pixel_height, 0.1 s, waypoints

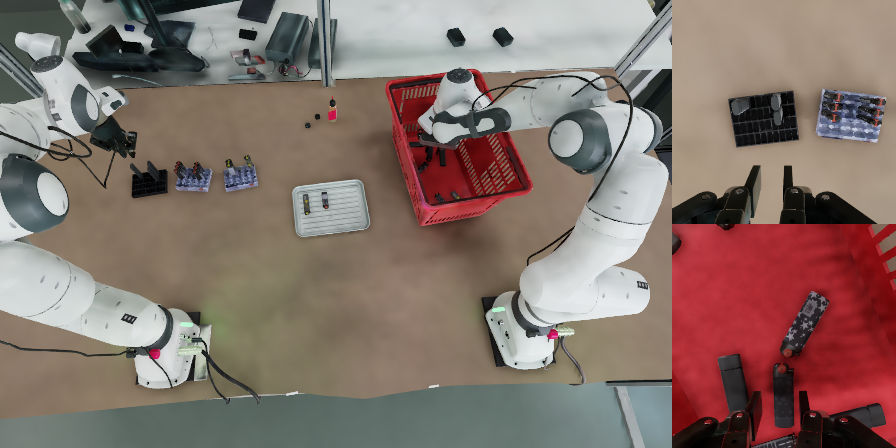R 338 1124 794, 0 100 -1, -98 0 22, 35. L -661 953 667, 0 100 0, 100 0 7, 22. Camera 1166, -1 91 41, 100 1 0

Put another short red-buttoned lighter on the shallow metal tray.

R431150034501501500500 L128153213500500500499
